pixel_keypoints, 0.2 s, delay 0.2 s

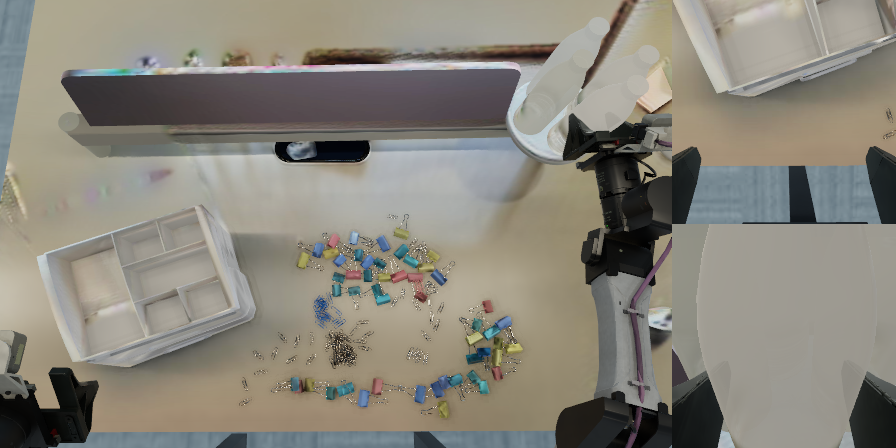R 424 -174 786, -5 -98 21, 100 -4 4, 59. L -358 207 608, 0 -45 89, 100 0 0, 87. Camera 1002, 1 -24 -97

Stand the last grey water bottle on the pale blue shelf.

R758442532730343537765342535 L163863500261741500183741500
